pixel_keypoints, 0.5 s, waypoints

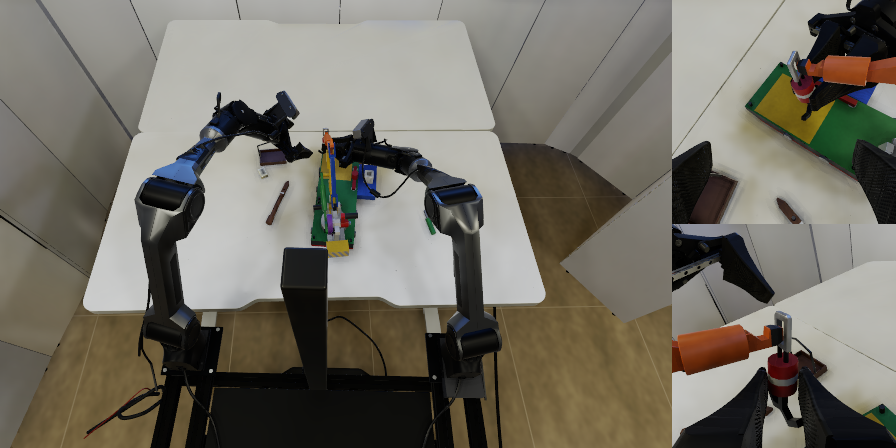R -20 -215 1056, -92 -25 29, 39 -62 68, 20. L -99 -222 1018, 57 3 82, 49 79 -37, 99. Camera 968, 2 -50 -87

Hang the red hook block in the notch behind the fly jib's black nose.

R535396497491387501495380494 L430357500474400498452348501
